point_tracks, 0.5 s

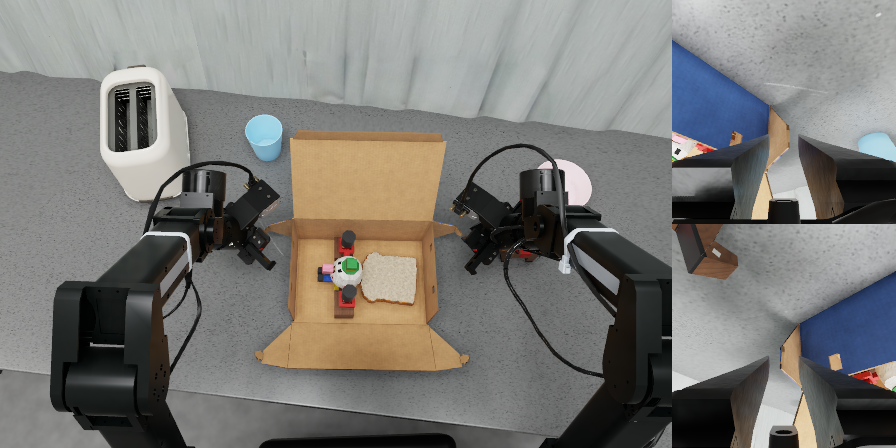R 244 20 915, -36 6 93, -67 68 -30, 25. L -142 19 910, 32 4 95, -71 -65 27, 24. Camera 956, 1 -40 -92
0: (517.8, 232.4, 0.804)
1: (478.8, 226.8, 0.922)
2: (464.1, 244.0, 0.909)
10: (221.0, 232.9, 0.797)
11: (248.5, 226.8, 0.916)
12: (265.1, 243.0, 0.904)

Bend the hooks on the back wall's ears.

0: (511.0, 232.3, 0.815)
1: (474.1, 226.7, 0.934)
2: (459.3, 243.8, 0.921)
10: (224.3, 231.4, 0.809)
11: (251.5, 225.5, 0.929)
12: (268.1, 242.1, 0.916)
